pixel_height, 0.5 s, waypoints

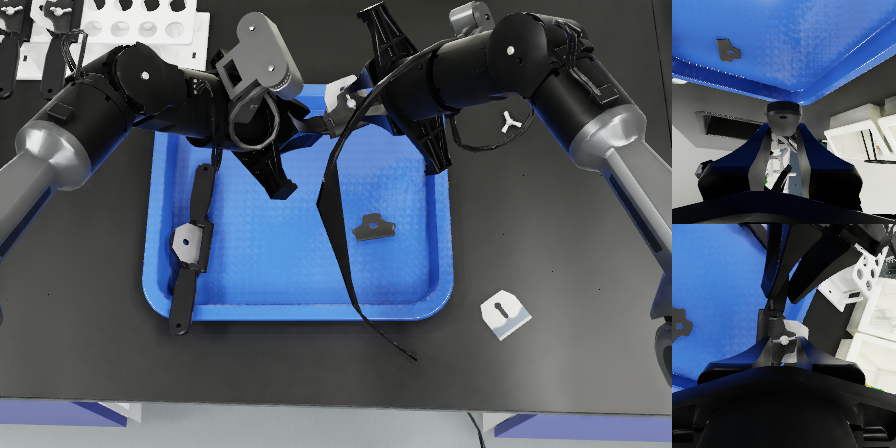R 30 690 392, -58 78 25, -40 -54 74, 23. L -33 714 376, 68 69 25, -40 7 91, 23. Camera 846, 0 94 35, 100 0 0

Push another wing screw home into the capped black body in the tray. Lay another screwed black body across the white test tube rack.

R365102149498500499493 L302125132500500500477
